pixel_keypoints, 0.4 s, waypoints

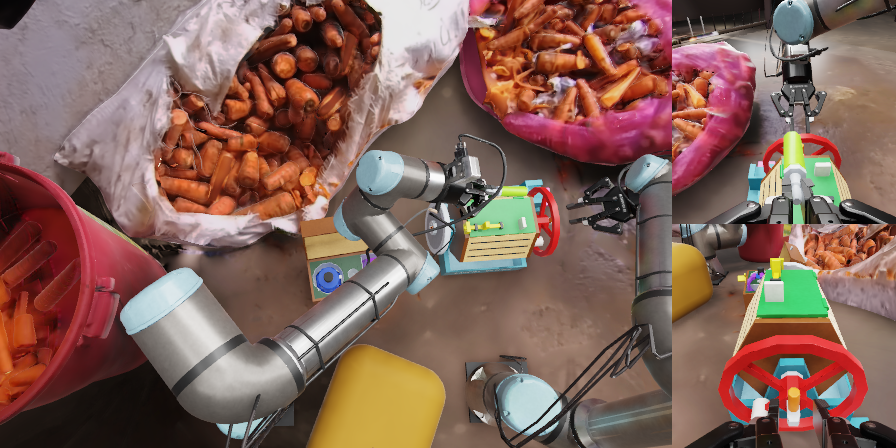R 563 -23 1118, -80 22 57, -8 -96 26, 31. L 316 -67 983, 81 8 58, 8 97 -24, 10. Camera 1256, 1 -24 -97

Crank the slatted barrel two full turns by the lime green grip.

R791435387730473404726444403 L612441500652459501650445499
